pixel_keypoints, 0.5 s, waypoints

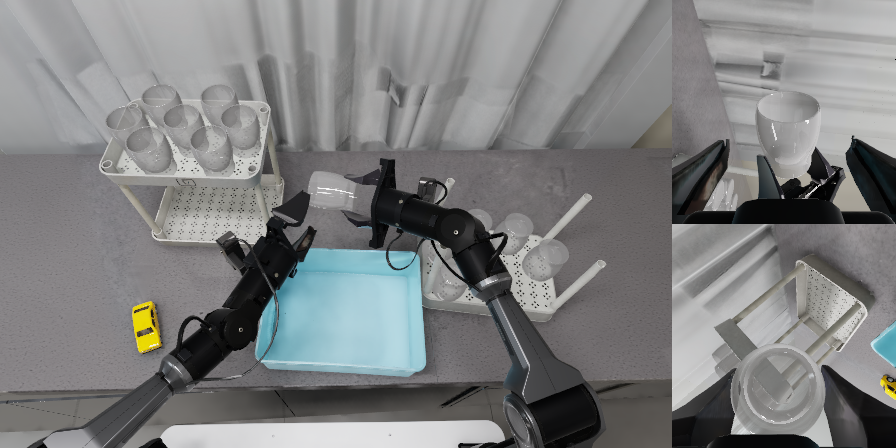R 23 -54 732, -72 -26 64, -10 96 27, 60. L -52 -13 708, 45 -73 51, -6 -59 -80, 93. Camera 852, 0 -52 -85

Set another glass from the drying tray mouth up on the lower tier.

R566479500515428502510484498 L452521543480414538487477540
